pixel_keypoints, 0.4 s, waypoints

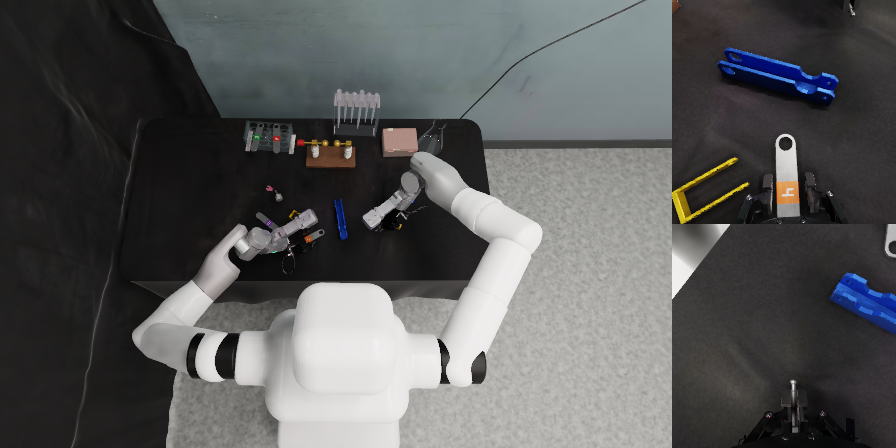R 142 9 1277, -33 54 78, -62 -74 25, 6. L -89 46 1284, 55 -5 83, 49 83 -28, 32. Camera 1245, 1 -33 -94

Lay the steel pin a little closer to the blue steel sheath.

R560489489542517494540511492 L448526500477533499468509501
